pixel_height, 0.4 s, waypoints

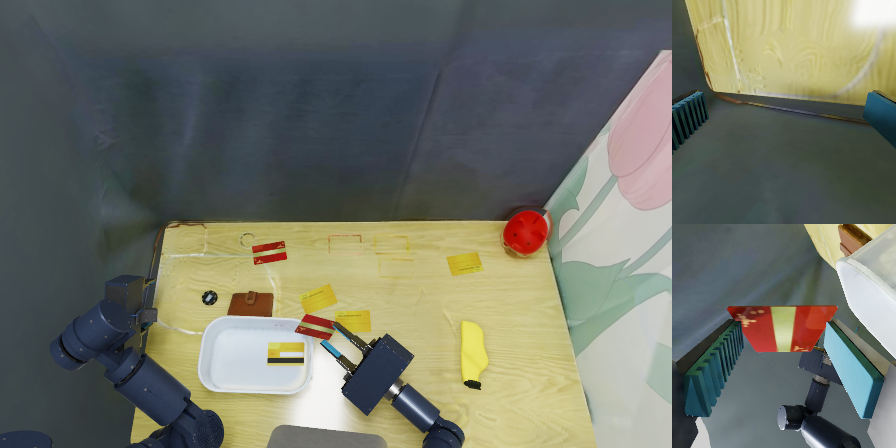R 14 1029 281, -76 -4 65, -48 71 -52, 47. L -400 1045 360, 4 83 56, -7 56 -83, 92. Camera 1152, 2 88 48, 100 -2 0

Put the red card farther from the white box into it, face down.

R312342134549484466457 L148303107500500500500
